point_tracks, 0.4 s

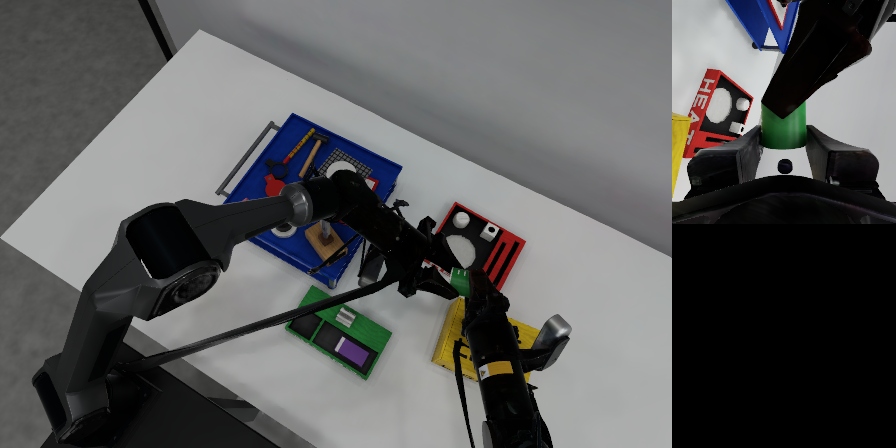R 212 95 651, 1 -72 69, -7 -69 -72, 40. L 177 87 664, 78 59 22, -35 69 -63, 39. Camera 835, 0 -39 -92
0: (496.3, 361.7, 0.568)
1: (473.3, 298.0, 0.672)
2: (479.6, 274.9, 0.629)
10: (392.6, 235.1, 0.638)
11: (447.3, 295.9, 0.645)
12: (454.2, 266.1, 0.683)

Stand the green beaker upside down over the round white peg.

0: (496.3, 361.7, 0.568)
1: (475.4, 290.7, 0.658)
2: (477.5, 282.9, 0.643)
10: (392.6, 235.2, 0.638)
11: (446.4, 299.4, 0.641)
12: (454.9, 263.1, 0.687)
